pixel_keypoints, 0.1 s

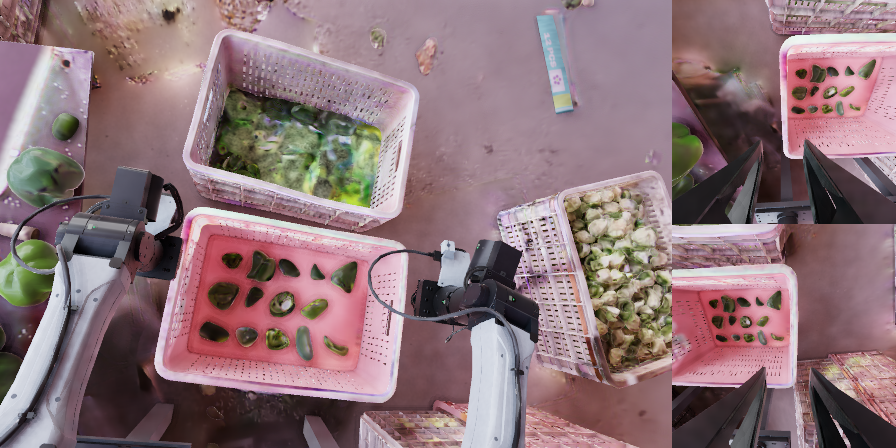R 171 146 784, -22 13 97, 96 20 19, 45. L -302 57 704, -18 15 97, 97 18 15, 44. Camera 850, 20 -18 -96

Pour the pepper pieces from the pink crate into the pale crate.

R613613567571612557598618554 L316537574347555560314547561
